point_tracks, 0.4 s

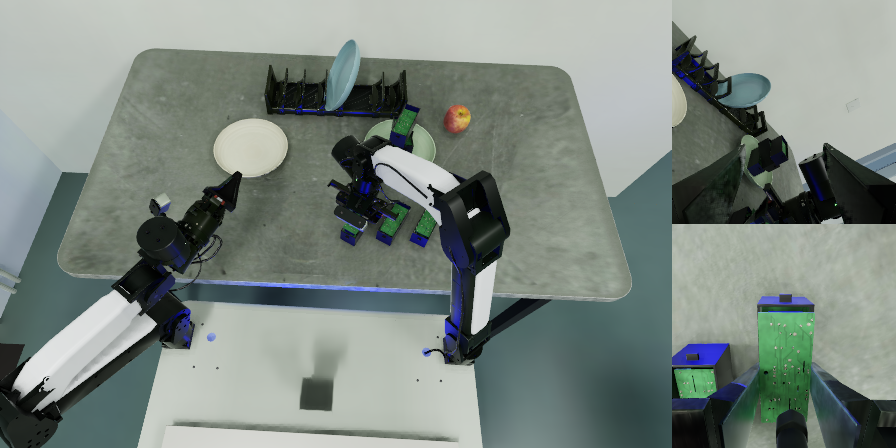R 55 -19 983, -6 46 88, -85 -49 20, 35. L -198 -80 790, 45 -78 42, 46 -20 -87, 59. Camera 920, 2 -46 -89
0: (365.1, 188.8, 0.877)
1: (369.1, 221.5, 0.978)
2: (349.4, 210.5, 0.989)
10: (194.9, 232.1, 0.739)
11: (237.7, 176.2, 0.756)
12: (227.7, 188.1, 0.824)

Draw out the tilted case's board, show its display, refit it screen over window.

0: (365.7, 190.0, 0.878)
1: (363.7, 219.7, 0.981)
2: (356.4, 215.7, 0.985)
10: (194.9, 232.1, 0.739)
11: (237.7, 176.1, 0.756)
12: (227.6, 188.2, 0.825)
